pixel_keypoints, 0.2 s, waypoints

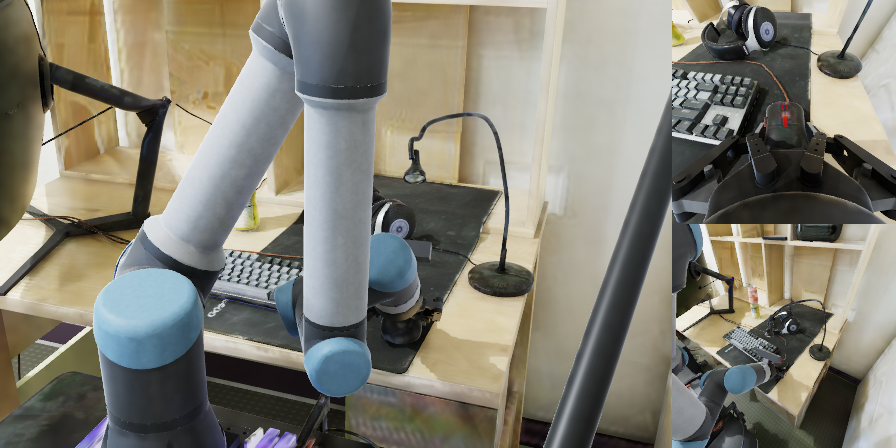R 110 151 1255, 16 36 92, 98 8 -20, 60. Camera 660, 0 -92 -39

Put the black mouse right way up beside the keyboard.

R558611502554639499576643505
